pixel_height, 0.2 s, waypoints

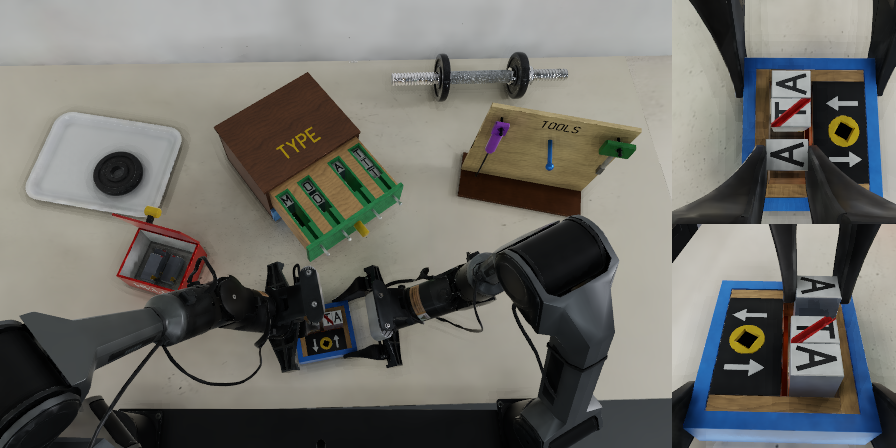R 23 845 163, -81 57 -16, -20 0 98, 88. L -42 812 168, 48 87 9, 18 0 -98, 22. Camera 865, 0 92 38, 100 -1 0

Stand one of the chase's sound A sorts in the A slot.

R351328010501500495488 L310319060501501498495
